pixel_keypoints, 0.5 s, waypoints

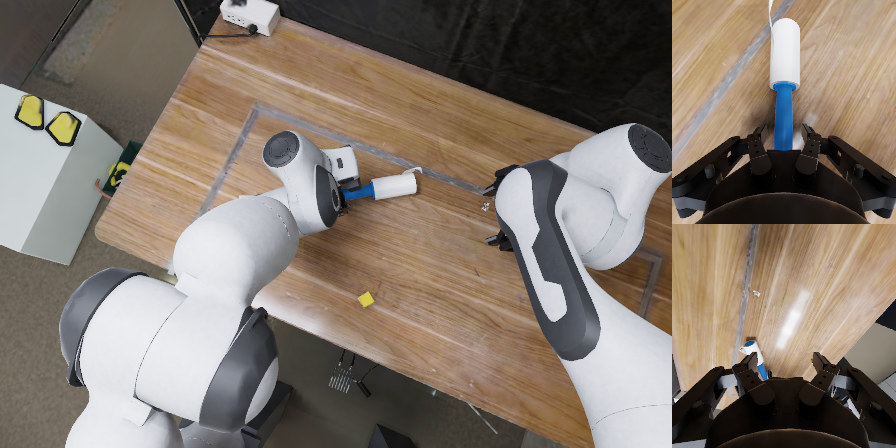R 289 -13 837, -27 24 93, -3 97 -26, 85. L 15 -70 1050, 33 17 93, 21 95 -25, 55. Camera 1036, 0 -25 -97

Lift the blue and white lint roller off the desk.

R696462500 L489436502508462509506450496
